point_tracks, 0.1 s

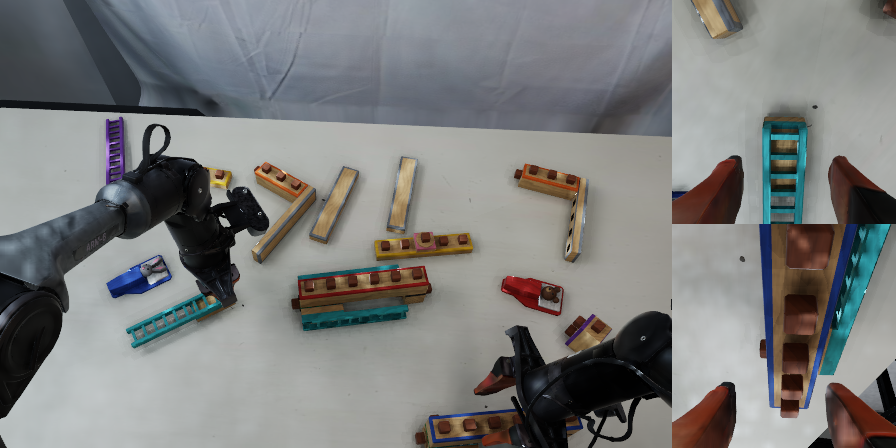R 191 231 642, -50 50 70, 9 84 -53, 44. L -173 78 771, 3 55 83, 50 72 -49, 45. Camera 758, 0 -55 -83
0: (574.3, 385.9, 0.558)
1: (487.0, 387.6, 0.659)
2: (500.2, 442.0, 0.625)
10: (197.5, 232.9, 0.671)
11: (226.3, 294.7, 0.755)
12: (209.2, 260.7, 0.787)

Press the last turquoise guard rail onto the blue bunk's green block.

0: (570.2, 390.8, 0.563)
1: (484.8, 392.5, 0.665)
2: (497.9, 447.8, 0.629)
10: (196.0, 238.2, 0.678)
11: (223.3, 299.8, 0.761)
12: (206.5, 265.3, 0.794)
